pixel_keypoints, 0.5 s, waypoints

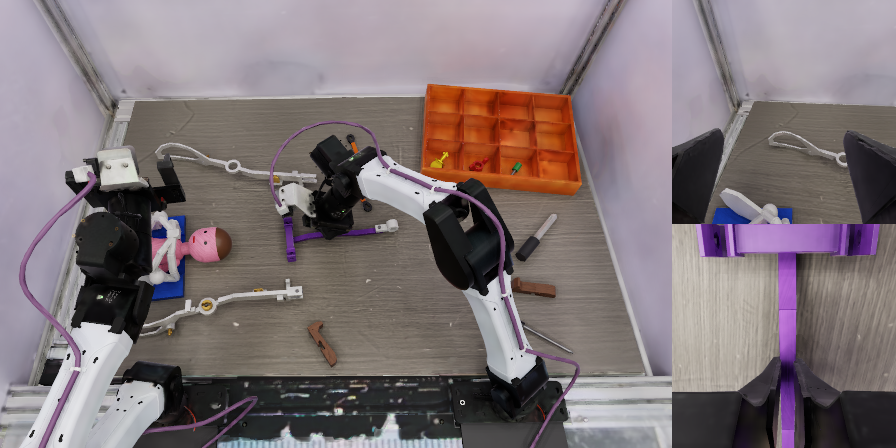R -19 18 1064, -47 49 73, -13 -86 49, 11. L -315 -99 790, -16 -92 36, 98 -12 13, 89. Camera 962, -2 -49 -87

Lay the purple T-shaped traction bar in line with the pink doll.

R520471504492519507491507502 L303511500
